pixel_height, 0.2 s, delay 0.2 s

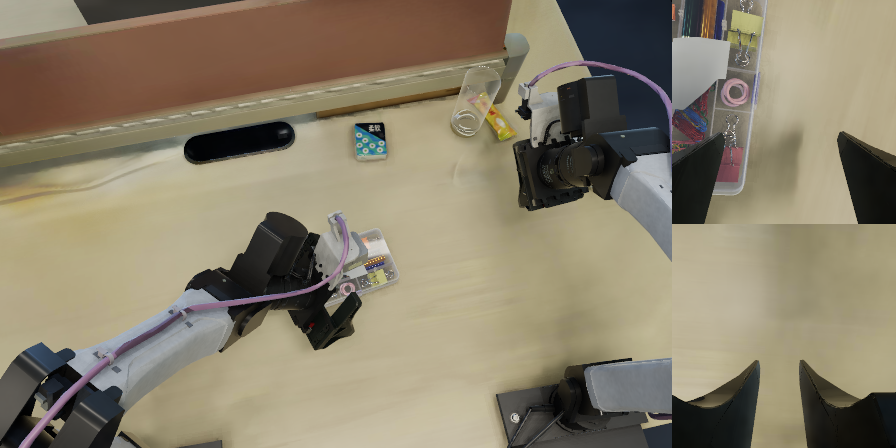R 304 756 359, -11 91 39, 96 1 26, 30. L 0 810 198, 72 68 16, 45 -27 -85, 86. Camera 868, 0 92 38, 100 0 0

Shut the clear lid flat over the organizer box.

R531196112500500500501 L335306053500497501501
